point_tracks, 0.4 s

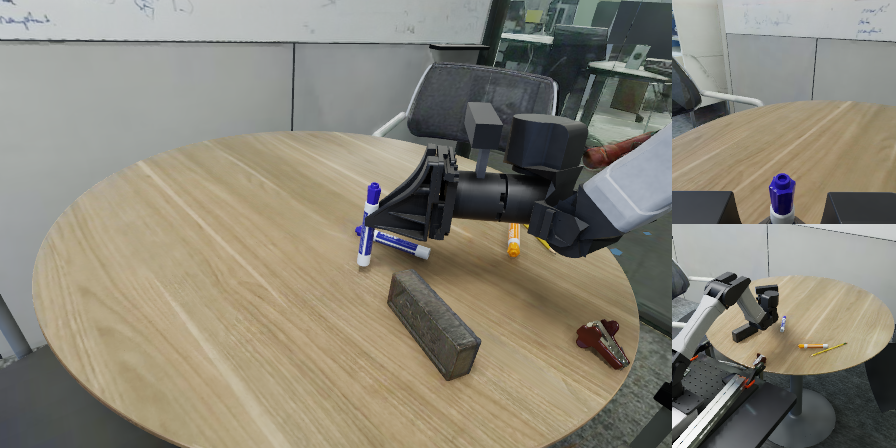R 50 -6 507, -98 -9 17, 19 -49 85, 14. Camera 334, 8 -86 -51
0: (472.2, 228.2, 0.487)
1: (373.6, 225.8, 0.493)
2: (376.5, 212.8, 0.522)

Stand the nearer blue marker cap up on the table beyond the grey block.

0: (468.3, 239.0, 0.490)
1: (370.9, 236.0, 0.501)
2: (372.4, 228.2, 0.518)
